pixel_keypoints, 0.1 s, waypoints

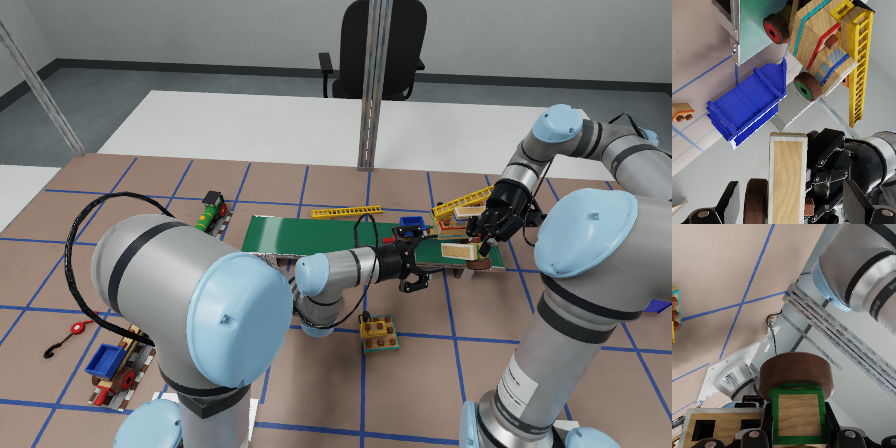R 311 56 761, -57 78 -26, 40 -1 -92, 32. L 223 65 777, 91 -11 40, -12 -99 -1, 72. Camera 897, 1 -67 -74

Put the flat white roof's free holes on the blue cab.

R665475500637538481644539519 L555557500598511499602577501
